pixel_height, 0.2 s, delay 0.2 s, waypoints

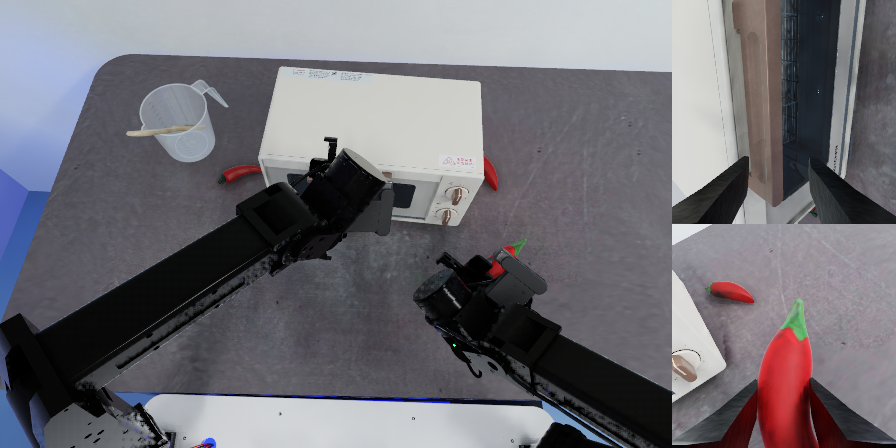R 243 638 228, 44 54 72, 76 20 -62, 30. L -14 572 336, 8 72 69, -10 70 -71, 37. Camera 774, -1 90 43, 100 1 0

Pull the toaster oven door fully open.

R496269135499501500494 L333186200500500500499
